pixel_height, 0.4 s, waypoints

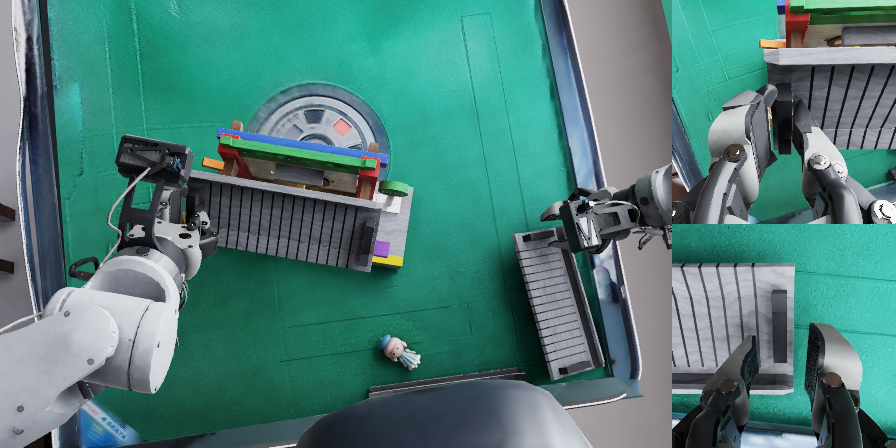R 329 1110 184, -71 69 -16, -22 -1 97, 34. L -165 822 161, 10 79 61, 98 1 -17, 10. Camera 1147, 0 98 17, 100 0 0

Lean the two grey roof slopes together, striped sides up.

R545234031499500500466 L191210325500500500490
